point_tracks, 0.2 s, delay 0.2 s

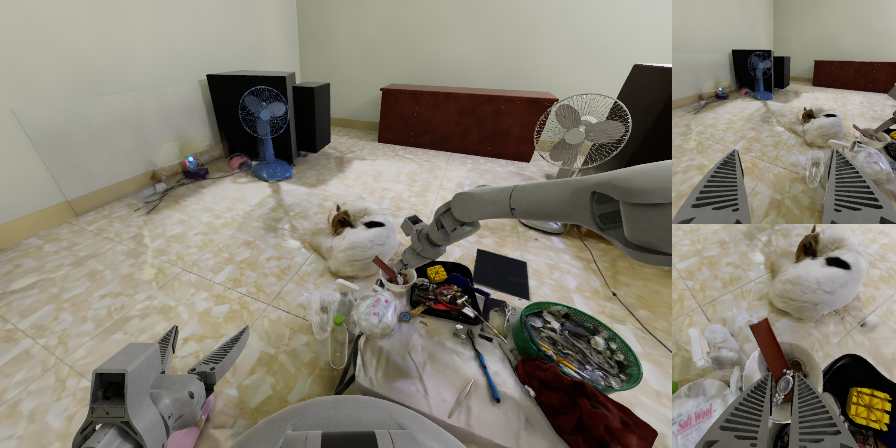R 218 147 902, -16 47 87, 90 -29 33, 27. L -226 195 487, 2 -23 97, 100 0 -2, 119. Base. Camera 711, 0 -84 -55
0: (416.5, 254.5, 0.798)
1: (395.5, 270.6, 0.894)
2: (407.2, 265.7, 0.909)
10: (168.8, 387.3, 0.370)
11: (248.5, 332.9, 0.485)
12: (171.9, 332.5, 0.488)
base: (0.000, 0.000, 0.000)

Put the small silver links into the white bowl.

0: (420.1, 249.6, 0.780)
1: (398.4, 267.5, 0.874)
2: (409.9, 262.5, 0.890)
10: (168.8, 387.2, 0.370)
11: (248.5, 332.9, 0.485)
12: (171.9, 332.4, 0.488)
base: (0.000, 0.000, -0.001)
